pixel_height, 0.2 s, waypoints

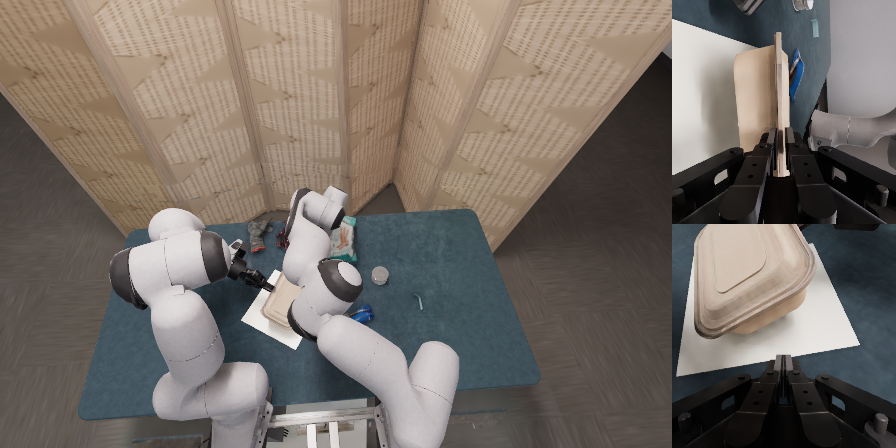R -116 1167 602, -42 72 -55, -80 0 61, 1. L -220 1109 492, 84 42 -35, 39 -91 -15, 7. Camera 1223, 1 82 57, 100 -1 0

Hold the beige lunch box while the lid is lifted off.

R301268054500501500499 L271289103499501497493
